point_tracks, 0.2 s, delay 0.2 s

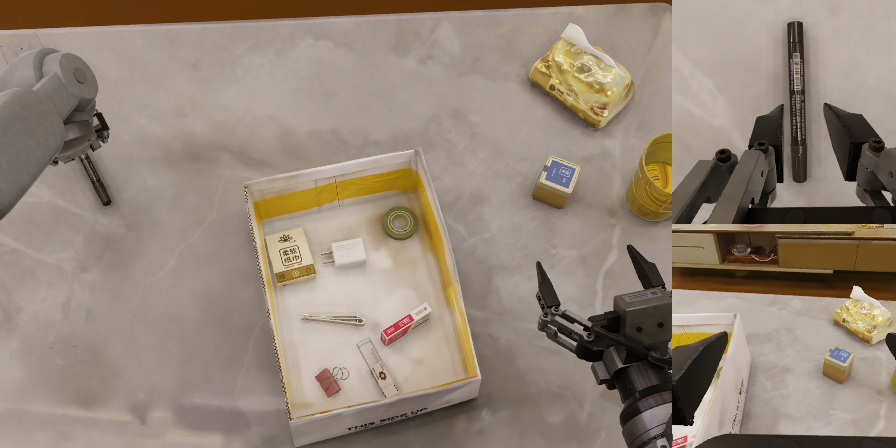R 258 32 873, -19 -76 62, 98 -17 10, 98. L -347 -98 1143, -16 10 98, 88 -44 19, 29. Camera 1064, 0 -40 -92
0: (630.0, 353.5, 0.799)
1: (528.7, 264.5, 0.868)
2: (636.6, 245.1, 0.879)
10: (69.1, 133.5, 1.026)
11: (98.9, 144.4, 1.148)
12: (65.3, 159.7, 1.139)

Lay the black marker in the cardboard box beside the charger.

10: (69.4, 136.1, 1.034)
11: (98.2, 146.5, 1.156)
12: (65.6, 161.8, 1.146)
